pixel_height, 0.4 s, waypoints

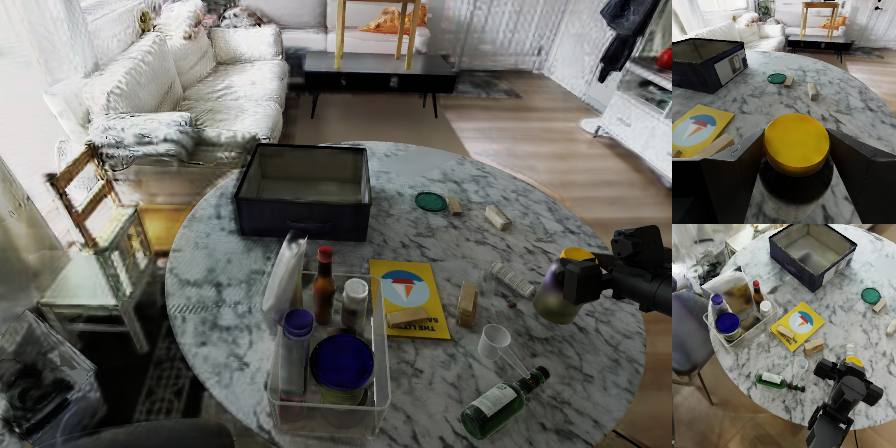R 436 442 478, -25 41 88, 96 -1 27, 50. Camera 608, 3 62 78, 100 -4 0

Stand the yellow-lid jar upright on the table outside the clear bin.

R595265149502514501487
